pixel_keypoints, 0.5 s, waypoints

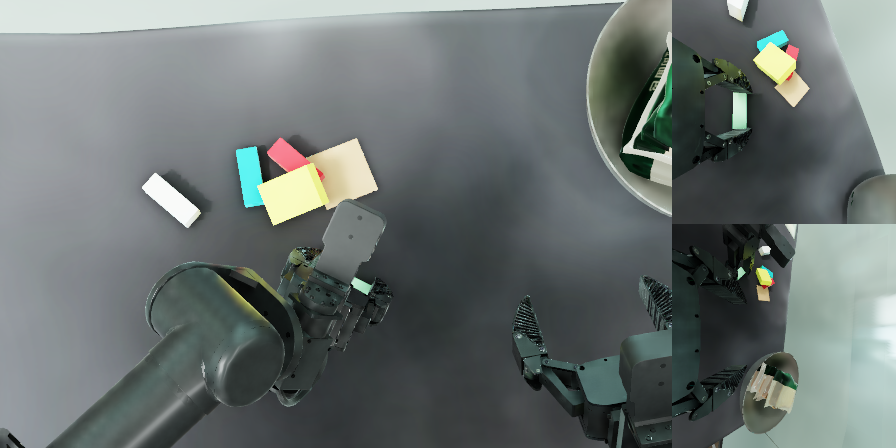R 234 59 1012, -13 -68 72, 98 -18 1, 105. L 10 58 1206, 18 -21 96, 90 43 -8, 66. Camera 1215, 0 -18 -98

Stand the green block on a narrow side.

L488620500547604500471549500
